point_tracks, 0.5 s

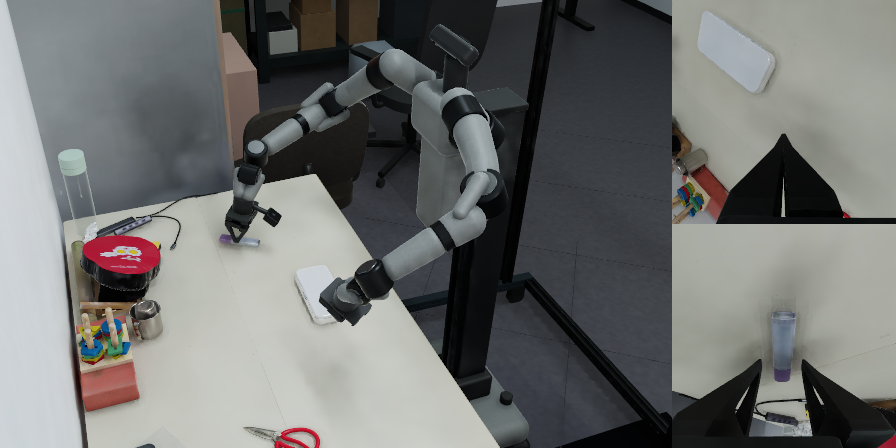R -275 28 2121, -18 78 60, -22 56 -80, 49. L 9 214 1702, -14 53 83, 74 61 -27, 0. Camera 1254, 0 -83 -56
0: (243.6, 200.1, 2.049)
1: (243.2, 227.0, 2.149)
2: (235.3, 240.9, 2.094)
10: (348.2, 293.8, 1.602)
11: (343.3, 320.5, 1.699)
12: (336.8, 314.8, 1.705)

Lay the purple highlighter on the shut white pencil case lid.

0: (243.3, 205.3, 2.057)
1: (241.3, 235.1, 2.144)
2: (236.9, 242.9, 2.112)
10: (348.0, 293.8, 1.602)
11: (343.3, 320.5, 1.699)
12: (336.8, 314.8, 1.705)
